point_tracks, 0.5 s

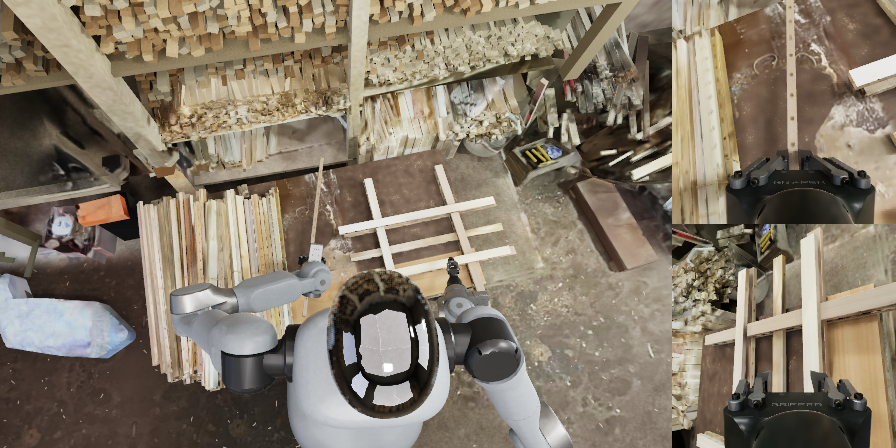R 401 142 1469, 17 -39 91, 16 92 36, 48. L -90 114 1539, -8 -16 98, 99 13 10, 12. Camera 1579, -1 -33 -94
0: (454.3, 282.5, 1.360)
1: (450.8, 256.0, 1.457)
2: (452.0, 273.3, 1.481)
10: (312.2, 263.5, 1.421)
11: (315.6, 255.9, 1.540)
12: (306.9, 254.8, 1.537)

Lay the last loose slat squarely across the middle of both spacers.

0: (475.8, 282.0, 1.360)
1: (471.2, 255.6, 1.456)
2: (472.4, 272.9, 1.480)
10: (354.9, 259.4, 1.418)
11: (356.9, 249.2, 1.535)
12: (352.9, 245.6, 1.532)
